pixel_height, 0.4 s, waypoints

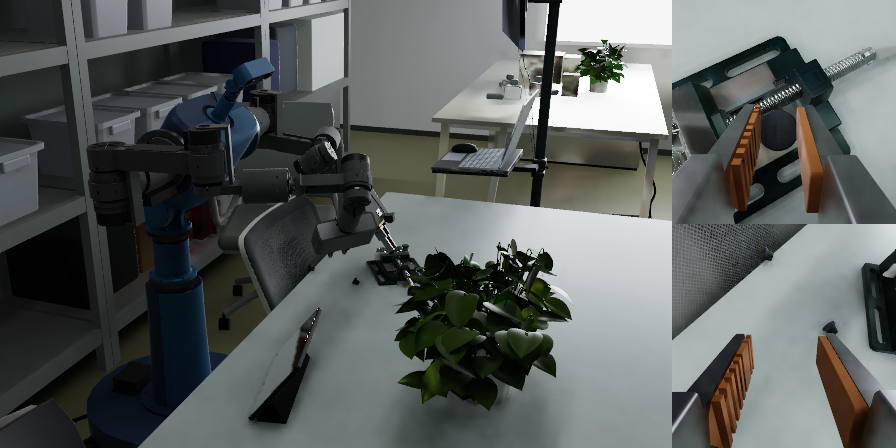R 2 674 1652, -14 69 71, 95 -11 30, 28. L 142 716 1796, 56 81 -19, -30 -2 -95, 16. Camera 805, 0 34 94, 100 0 0

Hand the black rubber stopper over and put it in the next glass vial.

L395242088501480503497
